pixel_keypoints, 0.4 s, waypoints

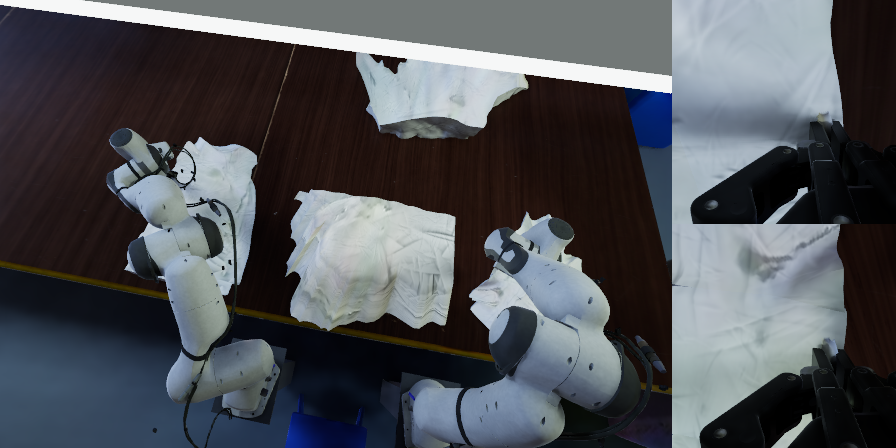R 593 150 1146, 0 40 92, -83 -52 22, 10. L -686 -189 1298, -8 22 97, -96 -29 -2, 9. Camera 1218, 0 -39 -92

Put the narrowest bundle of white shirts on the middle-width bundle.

R678547504664564505659560503 L321415502332431502336433502
